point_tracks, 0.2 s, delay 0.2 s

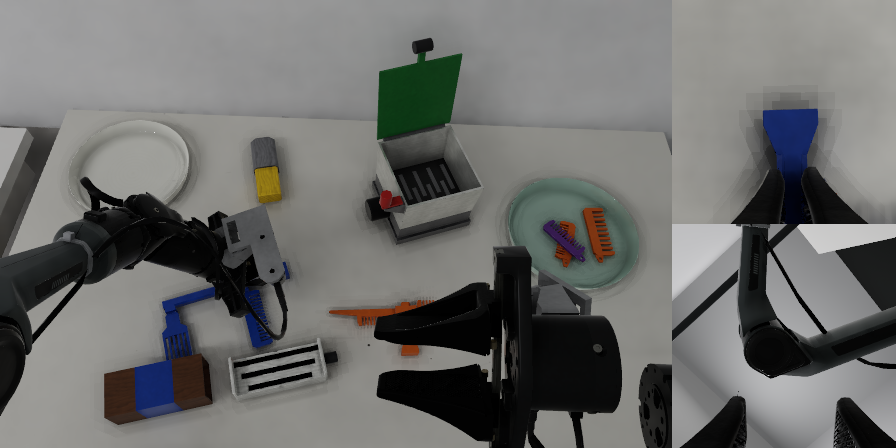R 40 86 341, -98 2 17, 7 95 30, 39. L -106 71 737, 47 30 83, 30 82 -48, 11. Camera 688, 0 -51 -86
0: (598.4, 364.2, 0.321)
1: (396.7, 317.1, 0.333)
2: (399.7, 398.1, 0.350)
10: (200.3, 252.5, 0.637)
11: (262.1, 285.0, 0.729)
12: (256.8, 265.3, 0.744)

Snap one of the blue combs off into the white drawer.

0: (546.3, 354.4, 0.328)
1: (350.8, 336.7, 0.360)
2: (376.3, 406.1, 0.380)
10: (192.0, 238.4, 0.604)
11: (256.7, 270.5, 0.699)
12: (252.9, 257.6, 0.709)
